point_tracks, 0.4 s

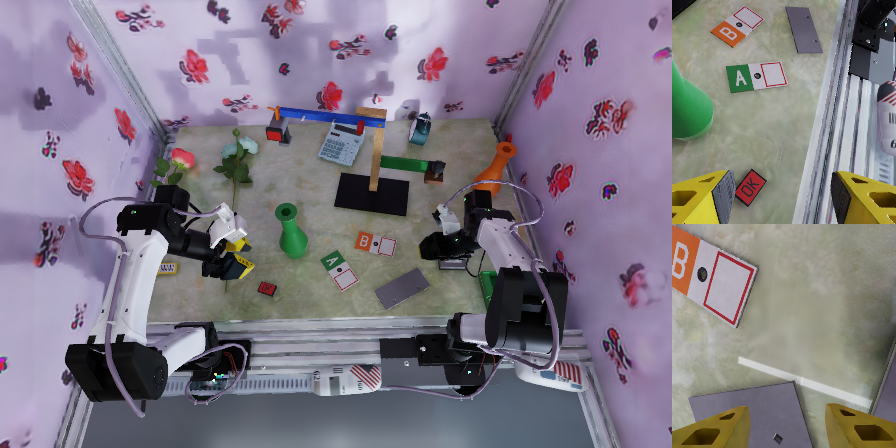R 247 77 961, -43 30 85, 90 4 44, 37. L -193 71 796, 77 26 58, 27 69 -67, 50. Camera 942, -2 -51 -86
0: (463.3, 241.5, 0.858)
1: (421.6, 253.4, 0.948)
2: (438.6, 253.5, 0.973)
10: (191.7, 243.9, 0.727)
11: (248.7, 269.2, 0.773)
12: (245.4, 245.1, 0.820)

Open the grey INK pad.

0: (488.6, 231.2, 0.863)
1: (442.2, 244.4, 0.944)
2: (457.1, 246.3, 0.972)
10: (191.7, 243.9, 0.727)
11: (248.7, 269.2, 0.773)
12: (245.4, 245.2, 0.820)
